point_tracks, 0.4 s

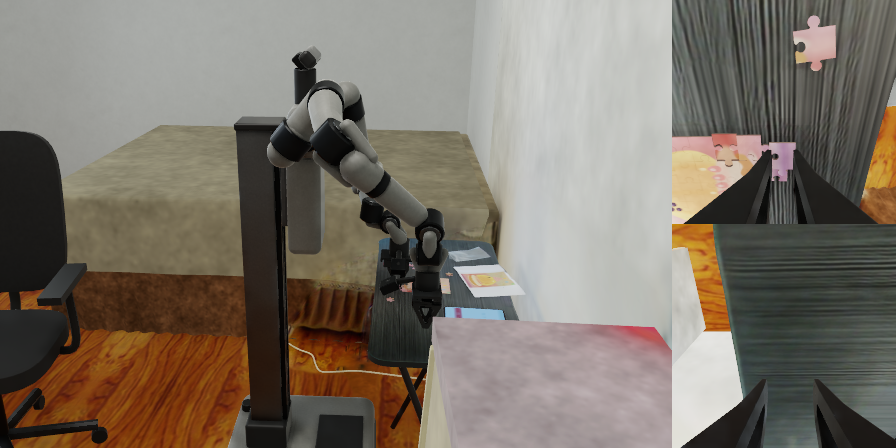R 213 230 1530, 1 94 35, 11 -35 93, 28. L 177 171 1862, -2 94 34, -99 -5 10, 13. Base. Camera 822, 0 -94 -34
0: (427.4, 274.8, 1.488)
1: (425.8, 325.8, 1.507)
2: (425.3, 316.0, 1.552)
10: (399.5, 244.6, 1.821)
11: (391.7, 282.7, 1.863)
12: (403.1, 283.4, 1.860)
base: (0.000, 0.000, 0.000)

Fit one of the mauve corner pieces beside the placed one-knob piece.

0: (427.3, 274.7, 1.489)
1: (425.7, 325.6, 1.508)
2: (425.3, 316.0, 1.552)
10: (400.4, 244.5, 1.820)
11: (395.3, 282.9, 1.862)
12: (402.2, 283.2, 1.860)
